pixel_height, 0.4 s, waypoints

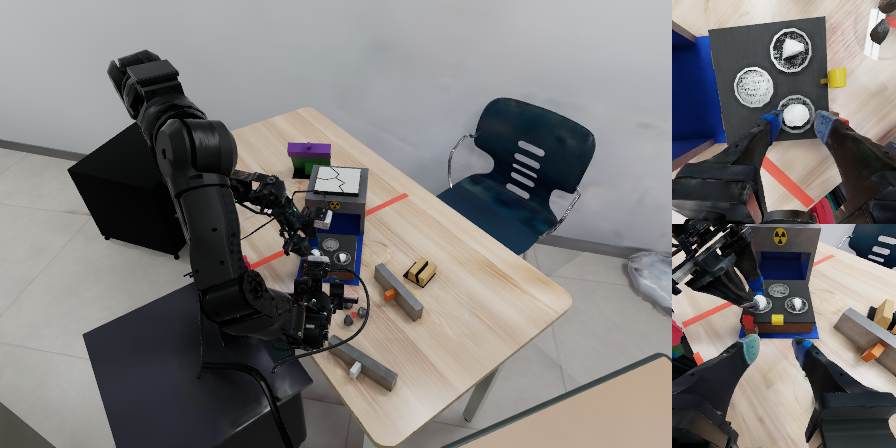R -31 739 616, 9 37 93, 100 0 -10, 35. L -58 769 724, 46 88 -11, -21 -1 -98, 35. Camera 825, 0 68 73, 100 0 0

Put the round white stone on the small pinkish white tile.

R323278086501501501501 L314252058501500499465
